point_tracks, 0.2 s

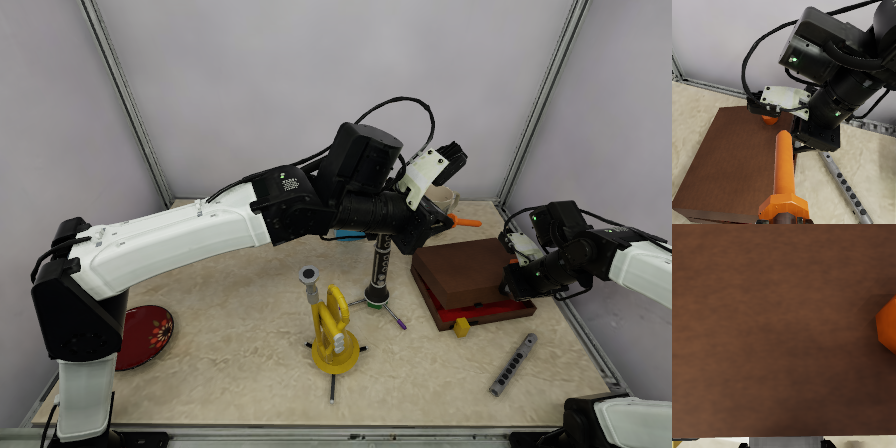R 366 135 676, -8 42 90, 98 -11 14, 30. L 159 -6 488, 87 9 49, 35 60 -72, 9. Camera 659, 0 -77 -64
0: (550.0, 272.4, 0.567)
1: (500.0, 290.3, 0.672)
2: (521.7, 287.0, 0.679)
10: (377.7, 211.8, 0.429)
11: (447.4, 226.3, 0.477)
12: (436.0, 214.7, 0.498)

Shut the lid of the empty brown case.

0: (547.5, 281.5, 0.578)
1: (499.9, 300.4, 0.681)
2: (520.2, 297.0, 0.688)
10: (377.9, 211.9, 0.428)
11: (446.1, 224.9, 0.479)
12: (437.3, 216.0, 0.496)
